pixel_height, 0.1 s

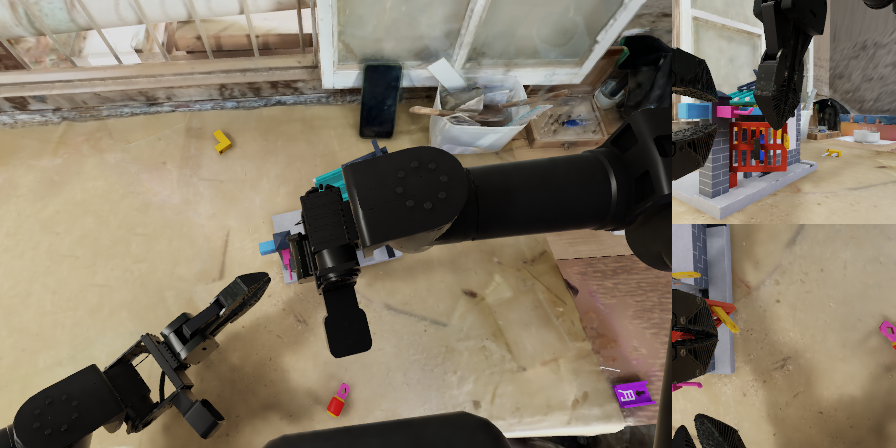R -31 608 176, -10 99 11, -97 -7 -24, 0. L -120 598 167, 72 1 69, -1 100 -1, 22. Camera 718, 0 91 40, 100 0 0

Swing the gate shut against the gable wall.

R315276103500500500500 L263278120500500500501
